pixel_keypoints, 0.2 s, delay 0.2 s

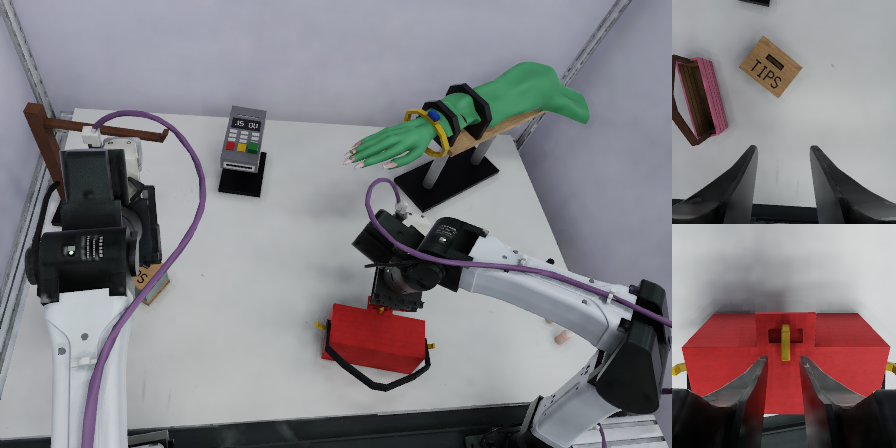R 85 131 847, -12 18 98, 98 21 8, 25. L -283 26 675, -26 -17 95, 97 -6 25, 40. Camera 859, 18 -57 -80

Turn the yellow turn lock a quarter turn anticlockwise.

R567610500536611500564619500 L281560500321525501270530499
